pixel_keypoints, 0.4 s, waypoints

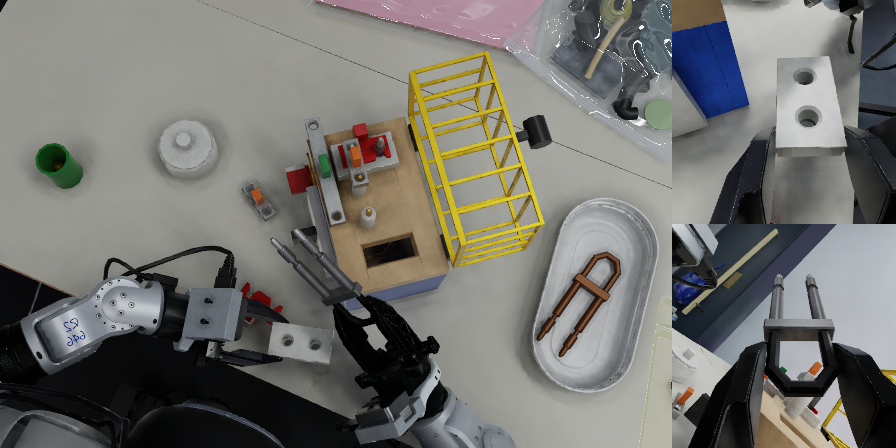R 21 85 795, -57 -76 -32, 74 -30 -60, 37. L -65 123 874, 89 26 38, -15 94 -29, 36. Camera 940, 0 -26 -97

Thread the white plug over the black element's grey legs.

R586756501513633486530626514 L284597452401656415406628406
